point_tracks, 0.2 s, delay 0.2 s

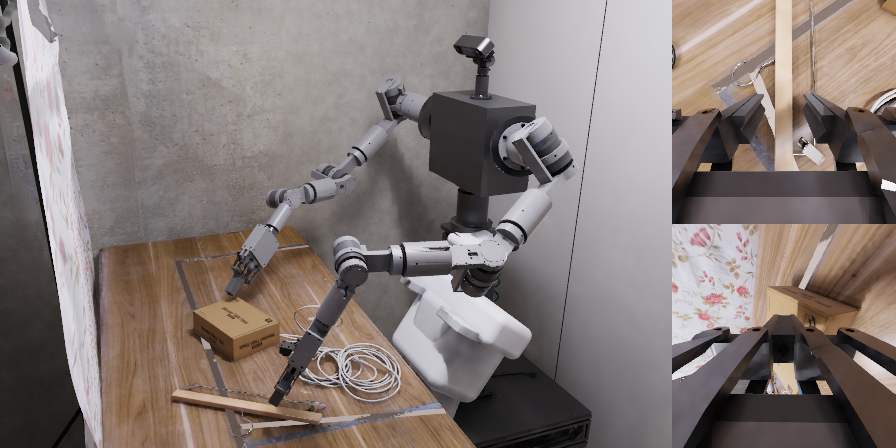R -294 184 1801, -46 76 -46, 32 63 71, 0. L -123 369 1400, -46 79 41, 26 -33 91, 44. Camera 891, 0 -94 -34
0: (254.1, 256.1, 1.857)
1: (230.4, 287.3, 1.794)
2: (233.5, 291.3, 1.808)
10: (303.7, 353.6, 1.350)
11: (284.8, 384.0, 1.429)
12: (274.9, 400.6, 1.371)

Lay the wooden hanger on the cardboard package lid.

0: (250.1, 237.2, 1.902)
1: (224.9, 264.3, 1.830)
2: (231.2, 273.0, 1.861)
10: (294.5, 368.9, 1.370)
11: (276.1, 397.8, 1.449)
12: (265.9, 414.6, 1.391)
